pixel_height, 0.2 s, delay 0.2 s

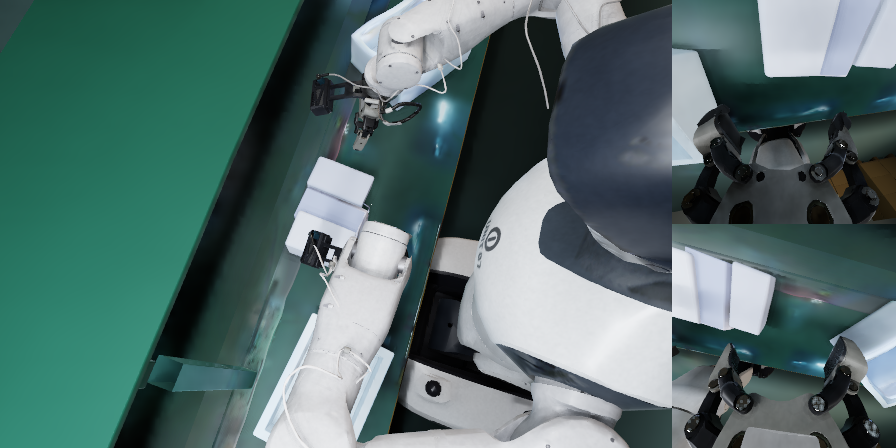R 48 900 482, -26 97 -2, 7 4 100, 120. L 56 956 194, -5 98 19, 31 -16 94, 119. Camera 1091, 0 96 27, 100 0 0

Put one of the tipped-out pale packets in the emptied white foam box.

R358119189502509498499 L364255127495505508501
